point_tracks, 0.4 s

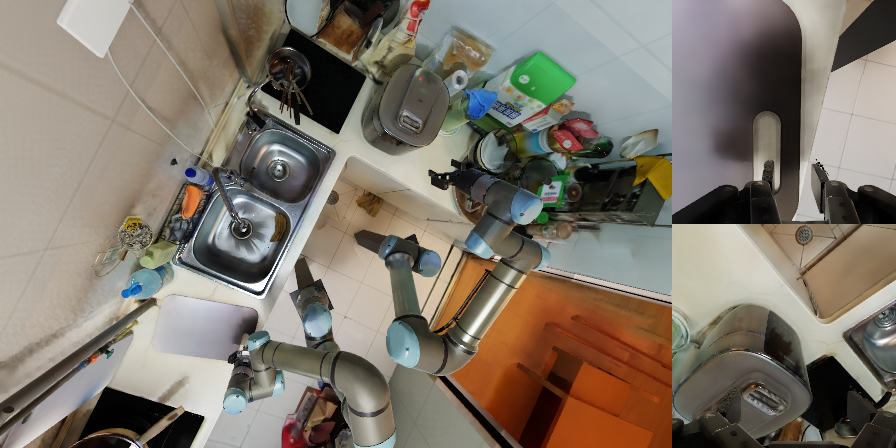R 346 -188 884, -37 -49 79, -90 39 -18, 87. L -383 553 1164, -19 -7 98, 95 24 20, 33. Camera 1233, 19 7 -98
0: (467.8, 180.5, 0.790)
1: (453.7, 161.6, 0.894)
2: (426.8, 173.1, 0.875)
10: (243.9, 367.4, 1.046)
11: (254.2, 351.8, 1.169)
12: (241.8, 350.1, 1.158)

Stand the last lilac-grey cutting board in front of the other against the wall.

0: (467.8, 180.5, 0.790)
1: (453.8, 161.5, 0.894)
2: (426.7, 173.1, 0.875)
10: (246.4, 357.9, 1.080)
11: (256.1, 343.8, 1.203)
12: (244.2, 342.0, 1.192)
